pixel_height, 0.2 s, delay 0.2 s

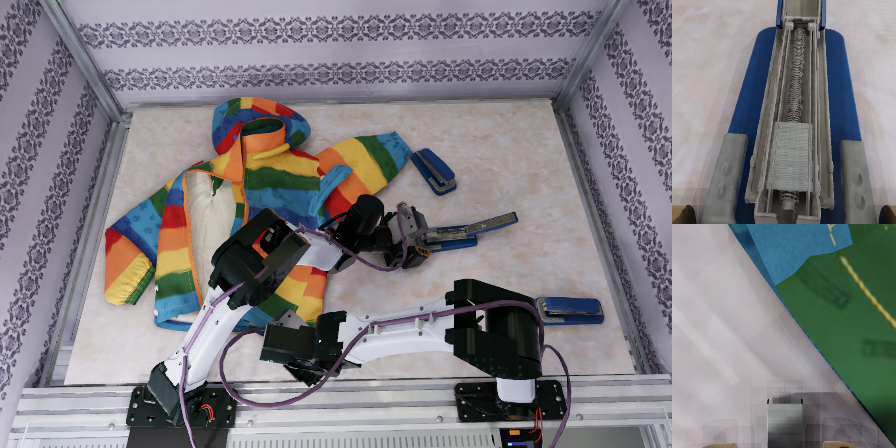R -66 933 231, -20 96 19, 66 0 75, 25. L 176 942 493, 91 38 18, 19 -1 -98, 59. Camera 953, -1 87 49, 100 1 0

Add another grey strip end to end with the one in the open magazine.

R313362010498500499501 L422240011500500500486
